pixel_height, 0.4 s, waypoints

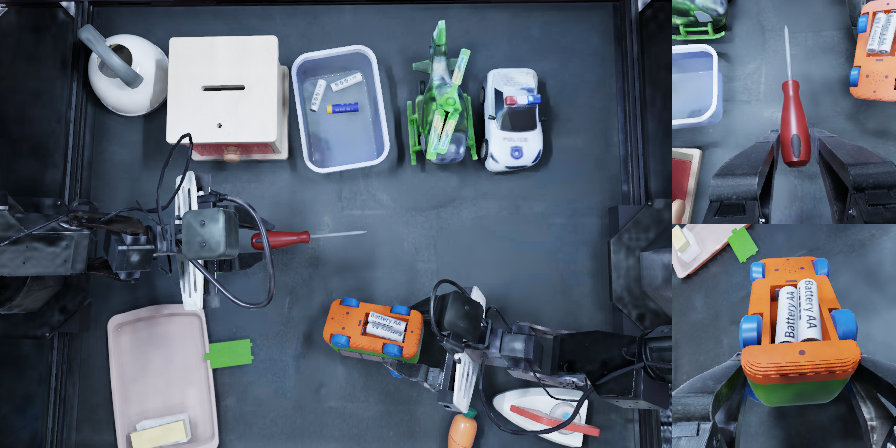R 58 688 -85, -83 56 5, 29 37 88, 60. L -109 610 45, 74 67 7, 8 1 -100, 23. Camera 749, -4 99 11, 100 4 0

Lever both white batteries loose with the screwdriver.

R370310071429530517459 L271234133498499498477
